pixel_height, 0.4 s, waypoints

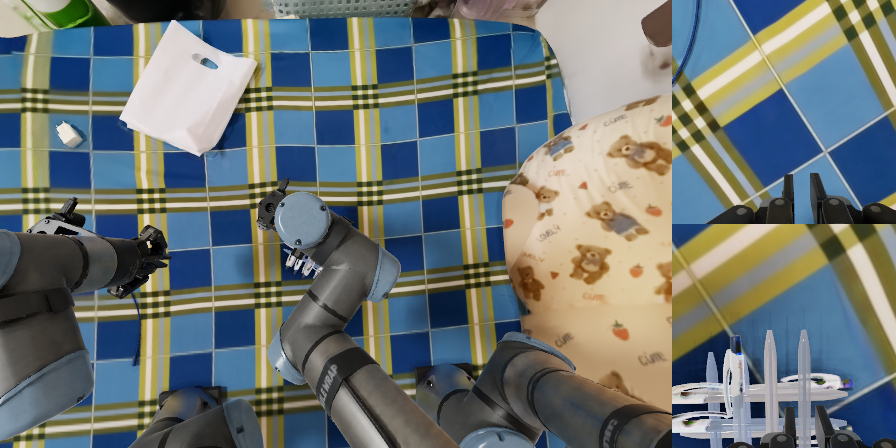R -41 674 46, -2 100 1, 46 0 89, 17. L -332 563 -17, -1 100 0, 46 0 89, 15. Camera 718, 3 99 10, 100 -3 0

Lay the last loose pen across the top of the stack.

R315233122500500500533 L161260154501500499501
